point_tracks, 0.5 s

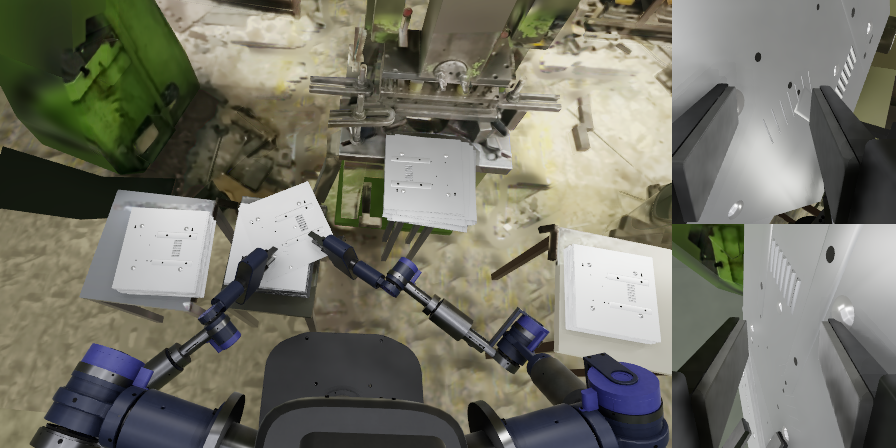R -69 46 1284, -71 -44 55, 26 56 79, 31. L -202 96 1263, 38 -43 82, 31 -78 -55, 31. Camera 1347, 2 -36 -93
0: (341.3, 256.3, 1.219)
1: (311.9, 233.9, 1.264)
2: (316.7, 242.4, 1.305)
10: (250.8, 274.8, 1.165)
11: (273.8, 248.5, 1.249)
12: (270.3, 260.5, 1.277)

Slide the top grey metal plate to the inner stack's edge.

0: (339.1, 263.5, 1.211)
1: (309.6, 241.0, 1.257)
2: (314.6, 249.3, 1.297)
10: (245.9, 281.2, 1.161)
11: (269.3, 254.0, 1.244)
12: (265.9, 265.6, 1.273)
